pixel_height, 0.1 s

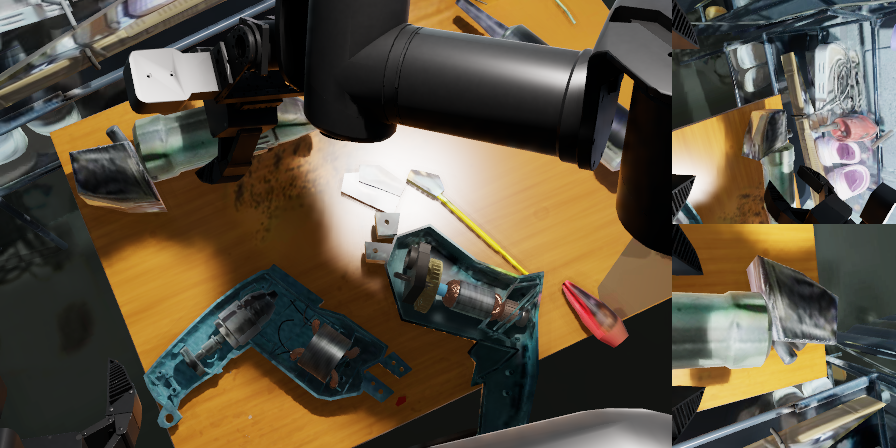R -154 861 308, -49 87 -6, -26 -8 96, 85. L -248 757 57, -12 55 83, 99 2 13, 94. Camera 905, 0 97 24, 100 0 0

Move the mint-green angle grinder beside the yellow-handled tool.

R193141025500500500501
